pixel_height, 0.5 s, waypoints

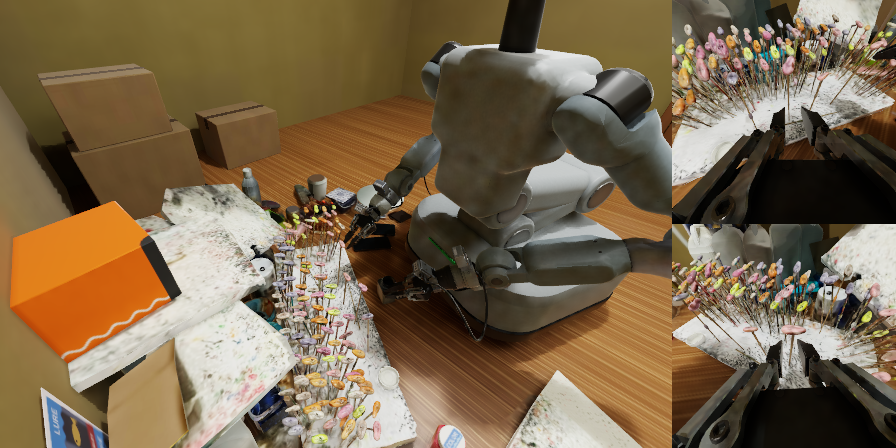R 35 675 760, -64 54 -54, -65 0 76, 22. L 153 686 560, -88 47 9, 10 0 100, 22. Camera 890, 0 61 79, 100 0 0

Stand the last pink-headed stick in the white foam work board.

R354237234500500500499 L389293204500500500501
